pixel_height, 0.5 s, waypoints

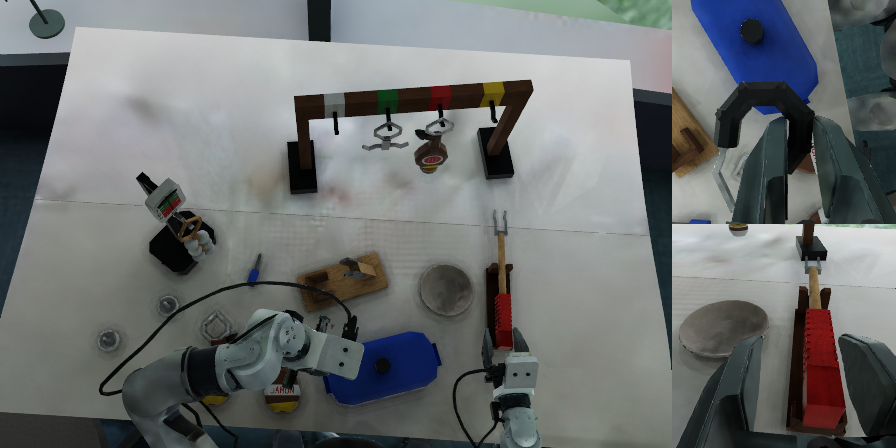R 294 1052 211, -2 20 98, 100 -2 3, 45. L -7 948 143, 40 91 -12, -29 0 -96, 14. Camera 1132, 1 93 37, 100 -1 0

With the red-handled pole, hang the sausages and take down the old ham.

R510332079504509502499 L326365184500500500486
